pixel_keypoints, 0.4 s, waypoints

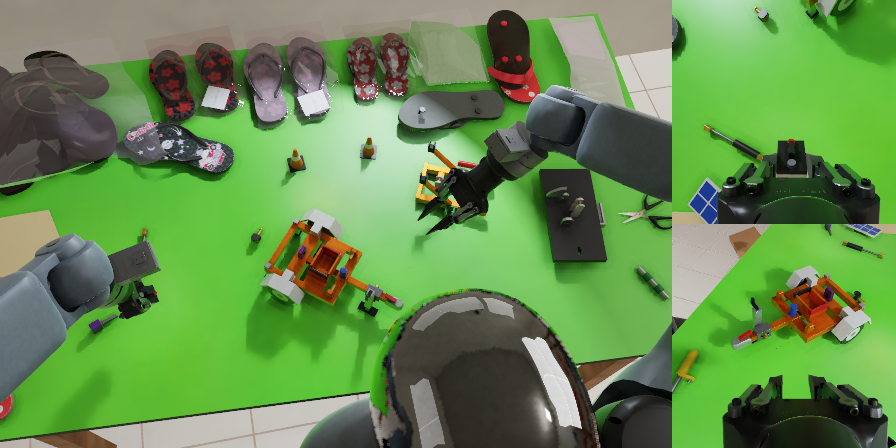R 161 1 1204, -61 55 57, -46 -83 31, 28. L -328 121 1158, 3 19 98, 40 90 -19, 32. Camera 1206, 0 -44 -90

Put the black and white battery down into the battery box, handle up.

R706452540647501537643462541 L363584494401574495393562489
